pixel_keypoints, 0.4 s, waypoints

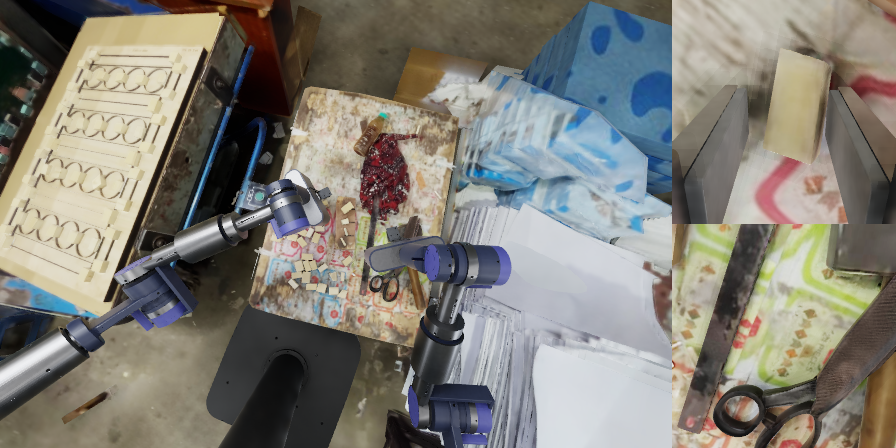R 143 66 684, -3 3 100, 97 -22 3, 90. L -48 -66 812, 21 2 98, 48 87 -12, 27. Camera 816, 0 -13 -99

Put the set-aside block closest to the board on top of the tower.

R565542500532544500572528500 L474463500488477500483462499
